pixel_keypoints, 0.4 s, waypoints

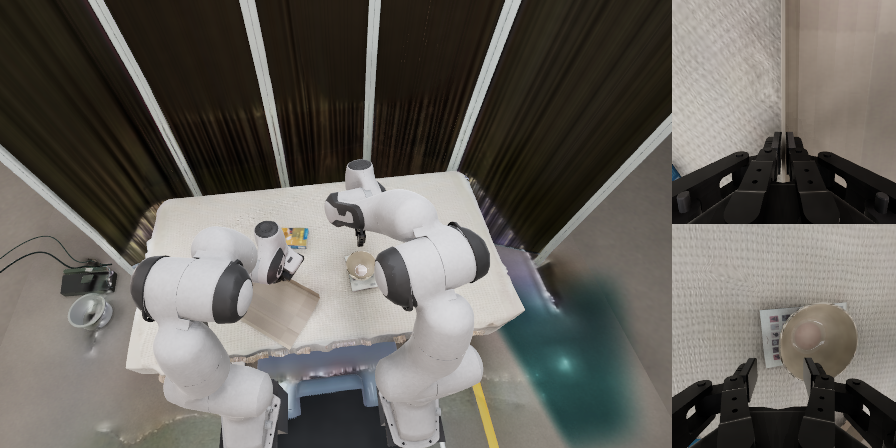R 84 49 1284, 5 68 73, 10 73 -68, 42. L -191 191 1312, 3 54 84, -49 74 -46, 4. Camera 1256, -3 -54 -84

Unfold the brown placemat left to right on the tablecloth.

R523486500522513497524528503 L429549405434577414437573411
